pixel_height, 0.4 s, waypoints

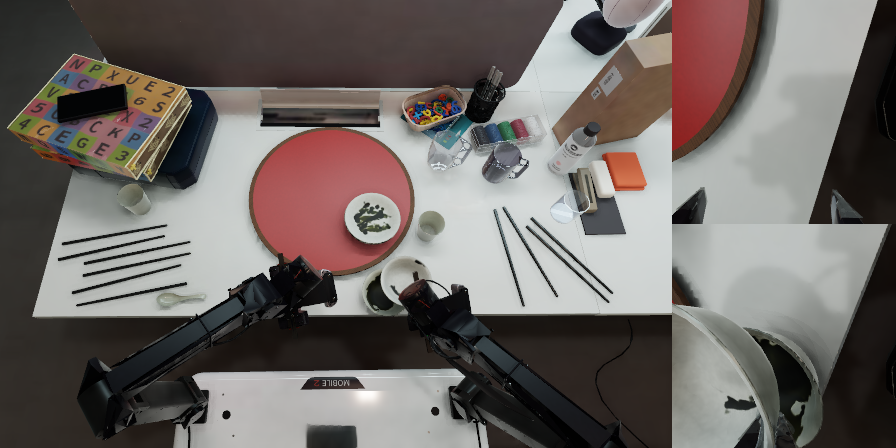R 183 917 201, -8 89 44, 20 45 -87, 6. L -77 885 218, 13 94 32, 20 29 -94, 57. Camera 1024, 1 92 39, 100 -1 0

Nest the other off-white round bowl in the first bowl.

R405306103500490501494 L288292135498487499501
